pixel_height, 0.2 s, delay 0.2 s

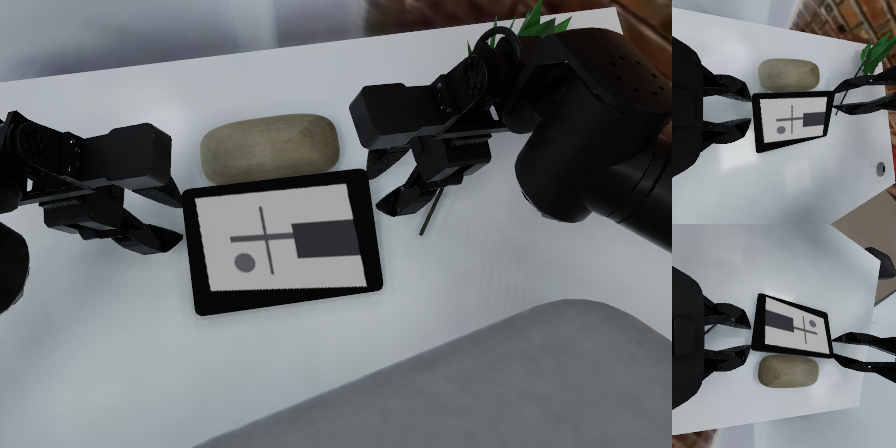R 49 793 283, -42 90 -8, -29 -5 96, 30. L -180 792 246, 43 90 5, 1 5 -100, 31. Camera 841, 0 96 29, 100 0 0

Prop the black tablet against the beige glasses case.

R363161064511497505499 L183190063510503498499
